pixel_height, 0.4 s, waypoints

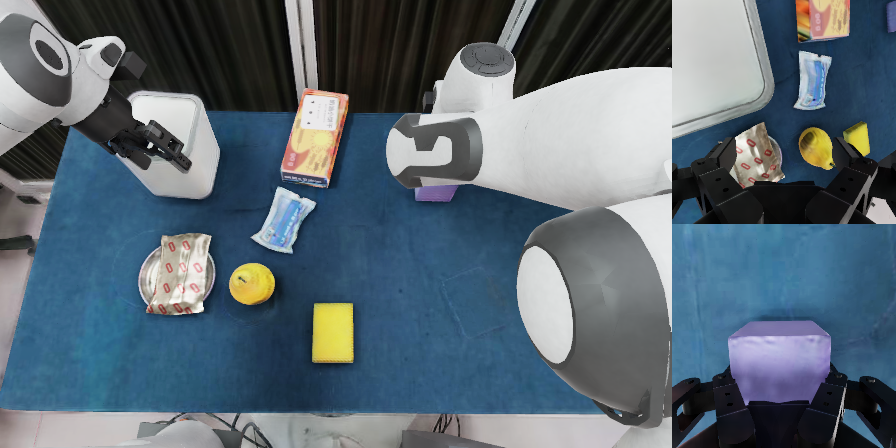R 193 814 419, 0 100 0, 100 0 -1, 57. L -268 652 355, 39 91 -12, 87 -41 -28, 85. Camera 865, 0 93 36, 100 0 0

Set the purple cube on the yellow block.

R430182086500500500460 L165165213500500500501
